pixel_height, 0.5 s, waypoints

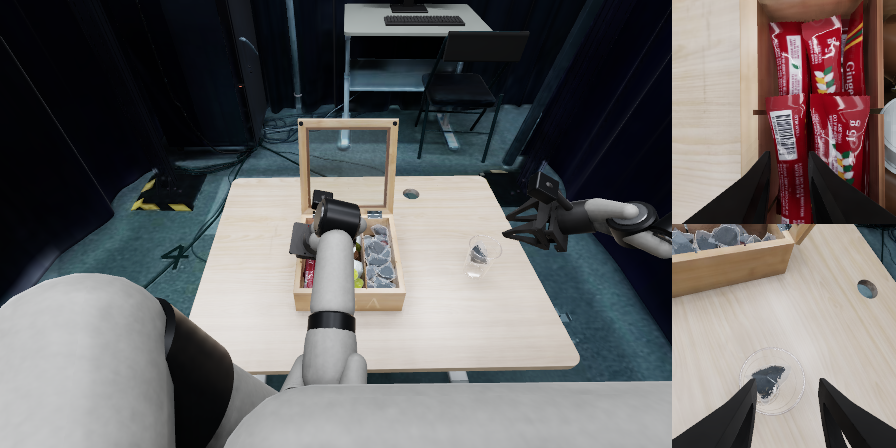R 347 480 460, -63 64 44, 40 -22 89, 39. L -58 578 481, -19 86 47, 97 23 -1, 24. Base. Camera 653, 0 72 70, 100 0 0

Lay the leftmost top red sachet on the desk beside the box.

R511226173500500500501 L313249073502502500499 B500500500
